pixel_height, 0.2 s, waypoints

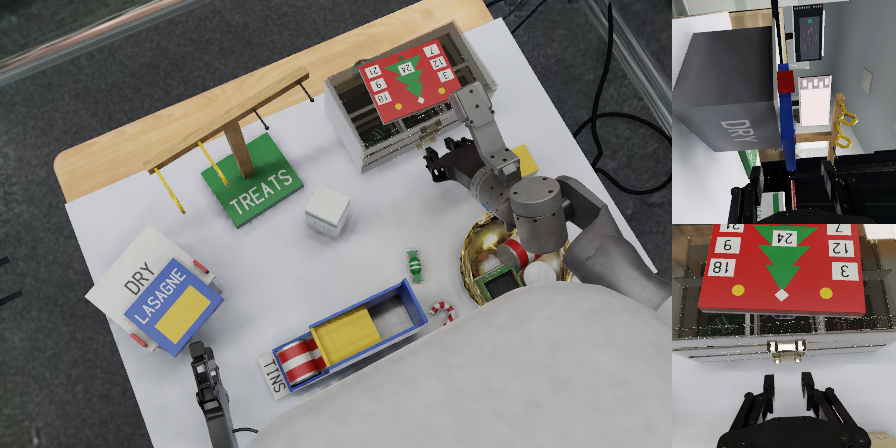R 159 941 381, -33 71 62, 89 1 46, 26. L -178 898 70, -30 3 95, 0 -100 3, 56. Camera 1012, 0 96 27, 100 0 0

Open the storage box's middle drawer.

R442147071500500500499 L202354113500500500501
